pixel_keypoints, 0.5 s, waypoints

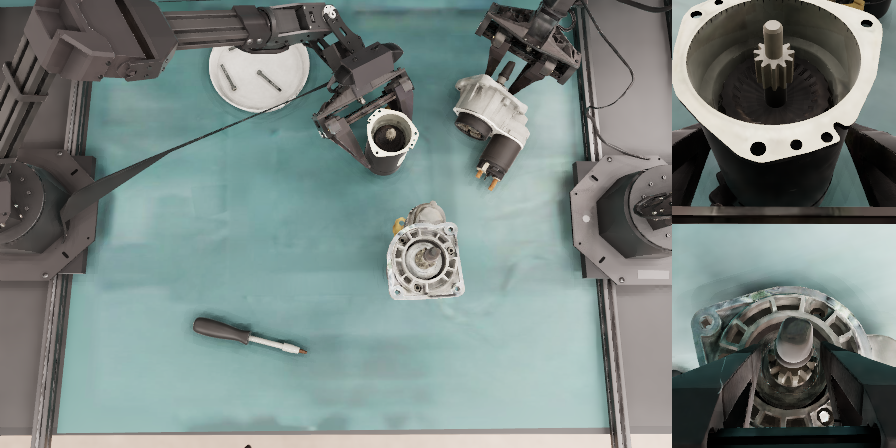R 256 -219 808, -33 56 76, 86 51 -1, 31. L 78 -115 784, 47 84 27, -85 51 -12, 69. Camera 799, 2 -19 -98

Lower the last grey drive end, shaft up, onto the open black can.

R709196489656288493667298494 L491228478505361481555314484
